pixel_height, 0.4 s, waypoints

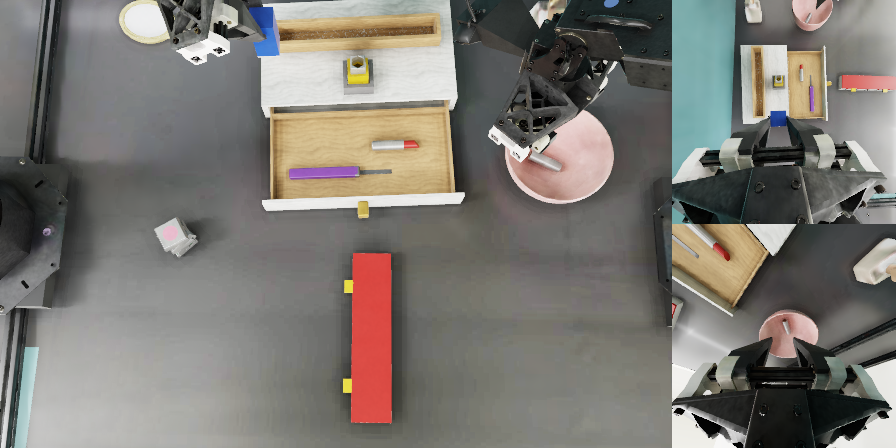R 218 702 285, 10 99 -6, 71 -3 70, 33. L -108 616 378, 50 87 1, 3 0 -100, 25. Camera 804, -3 97 24, 100 4 0

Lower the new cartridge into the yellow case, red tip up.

R516124109505553506501 L257022188500500500489
